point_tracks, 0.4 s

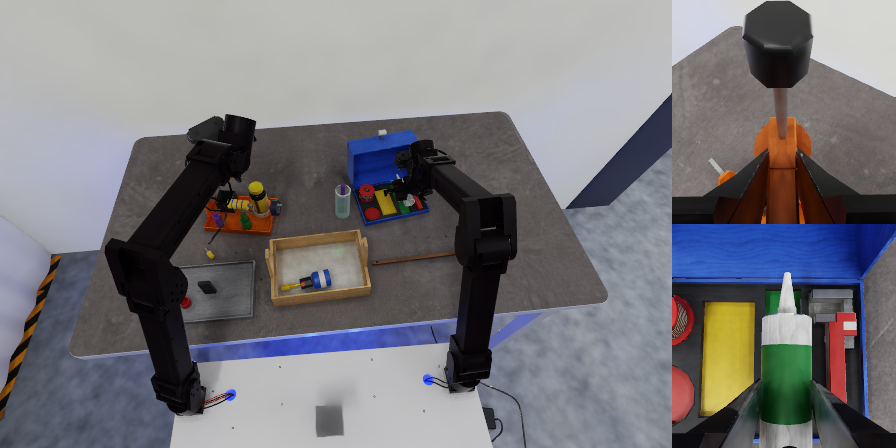R 207 -92 1036, -10 13 99, 97 -21 12, 32. L -293 -171 869, -48 -24 84, 77 -57 28, 16. Camera 881, -1 -55 -83
0: (419.7, 182.9, 0.918)
1: (397.8, 194.5, 1.033)
2: (414.3, 191.1, 1.039)
10: (228.9, 158.8, 0.768)
11: (224.4, 151.2, 0.874)
12: (211.7, 158.6, 0.864)

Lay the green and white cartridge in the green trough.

0: (419.6, 182.4, 0.918)
1: (402.2, 192.5, 1.035)
2: (408.6, 191.2, 1.038)
10: (229.3, 155.0, 0.812)
11: (217.4, 160.3, 0.914)
12: (211.5, 164.9, 0.906)
